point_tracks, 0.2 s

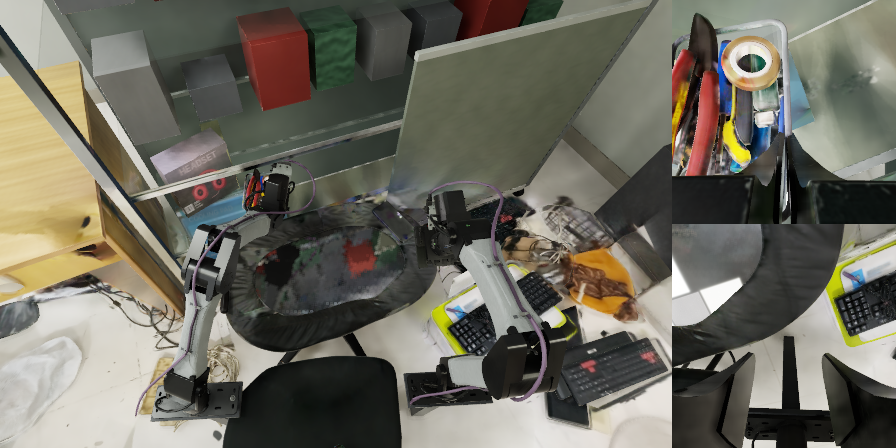R 246 98 931, -5 18 98, 100 -7 7, 56. L -197 -92 1200, -10 -47 88, 98 11 17, 3. Camera 1383, 1 -56 -83
0: (448.4, 258.2, 0.813)
1: (417.3, 263.3, 0.928)
2: (446.1, 260.9, 0.933)
10: (275.1, 212.5, 1.095)
11: (280.2, 196.8, 1.202)
12: (273.3, 196.0, 1.198)

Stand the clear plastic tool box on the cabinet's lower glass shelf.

0: (448.3, 258.3, 0.813)
1: (417.4, 263.3, 0.928)
2: (445.9, 261.0, 0.933)
10: (274.8, 213.2, 1.095)
11: (282.0, 198.2, 1.204)
12: (271.2, 196.9, 1.198)
